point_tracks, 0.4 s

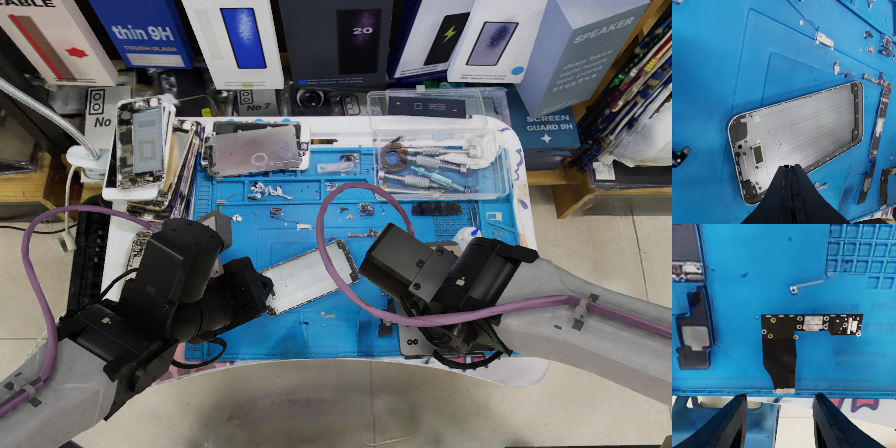R 118 135 667, 1 34 94, 100 -5 1, 34. L -90 77 678, 48 -10 87, 79 -39 -47, 0. Camera 717, 0 -33 -94
0: (451.4, 316.8, 0.554)
1: (410.2, 335.5, 0.667)
2: (454.6, 333.1, 0.668)
10: (195.7, 308.4, 0.573)
11: (269.2, 283.3, 0.674)
12: (257.6, 288.8, 0.683)

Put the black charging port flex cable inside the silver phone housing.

0: (451.3, 317.1, 0.557)
1: (411.0, 335.8, 0.670)
2: (454.6, 333.4, 0.670)
10: (195.5, 308.2, 0.573)
11: (269.1, 283.2, 0.674)
12: (257.4, 288.7, 0.683)
